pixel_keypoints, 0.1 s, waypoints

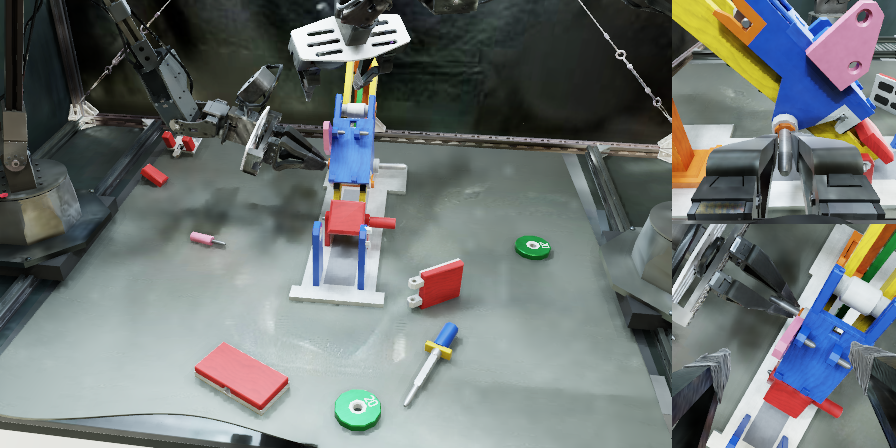R -3 -186 886, -25 36 90, 91 -23 34, 66. L -26 -99 1014, 95 29 4, -14 56 -82, 8. Camera 587, 0 -83 -56

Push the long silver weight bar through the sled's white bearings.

R522216500468305499527290501 L414372499485412502488402497
